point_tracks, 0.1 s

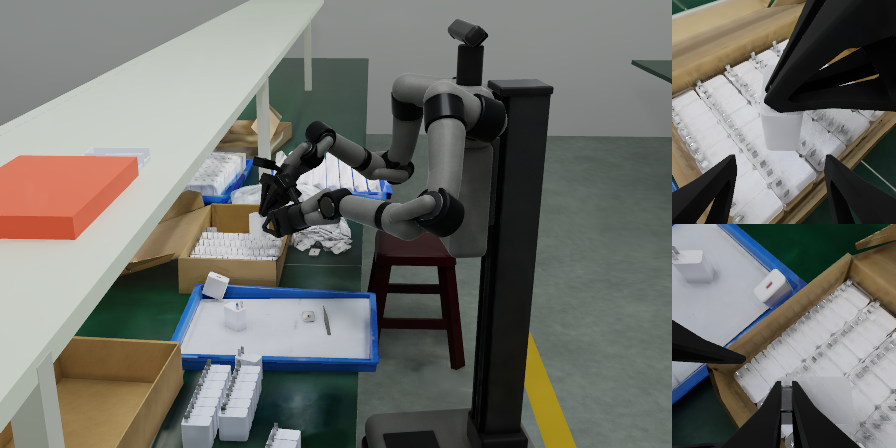R -182 -31 1964, -51 82 -27, -72 -23 65, 6. L -153 2 1943, -65 20 73, 69 -24 68, 54. Camera 835, 0 -94 -34
0: (288.7, 173.7, 1.997)
1: (267.1, 213.0, 1.956)
2: (260.2, 210.7, 1.973)
10: (304.6, 214.8, 1.855)
11: (285.3, 221.3, 1.968)
12: (263.2, 228.6, 1.917)

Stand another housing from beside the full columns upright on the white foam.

0: (288.8, 173.2, 1.997)
1: (265.9, 212.0, 1.958)
2: (260.7, 210.2, 1.971)
10: (304.4, 213.8, 1.855)
11: (285.4, 219.9, 1.968)
12: (262.9, 227.3, 1.917)
